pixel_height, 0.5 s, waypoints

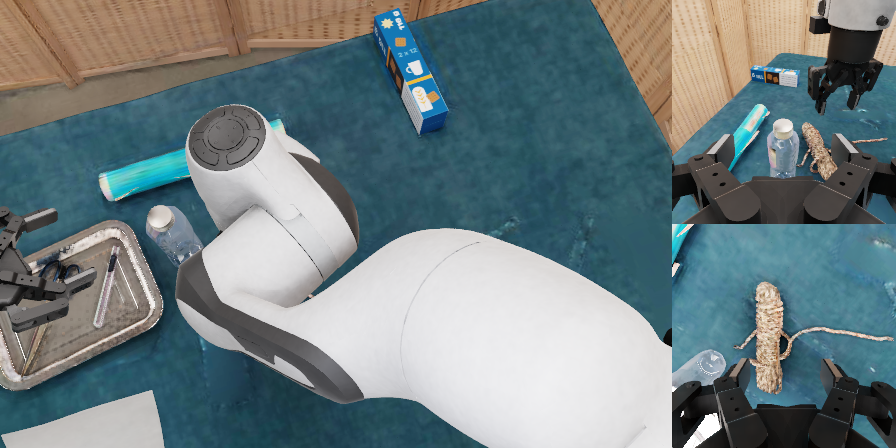R -92 842 264, 1 100 0, 79 0 -61, 64. L -312 743 238, 72 42 55, 61 0 -79, 85. Camera 995, 0 94 34, 100 0 0

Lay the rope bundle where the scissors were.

done
